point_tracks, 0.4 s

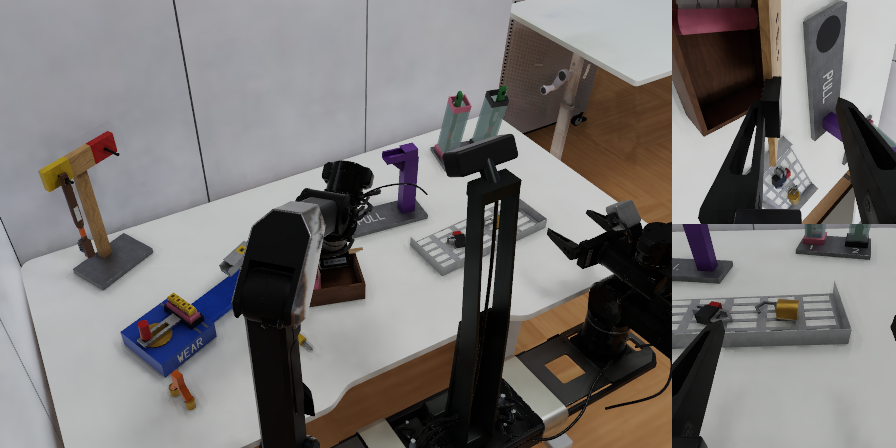R 437 1 1242, -51 -52 69, 86 -34 38, 97. L -16 32 1192, -10 18 98, -15 -97 16, 43. Camera 922, -1 -76 -65
0: (625.4, 261.2, 1.160)
1: (549.6, 235.6, 1.220)
2: (596.1, 214.0, 1.264)
10: (333.1, 230.4, 1.075)
11: (324.0, 224.4, 1.197)
12: (329.5, 259.4, 1.187)

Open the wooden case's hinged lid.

10: (324.6, 195.9, 1.113)
11: (316.8, 201.3, 1.236)
12: (322.6, 234.3, 1.219)
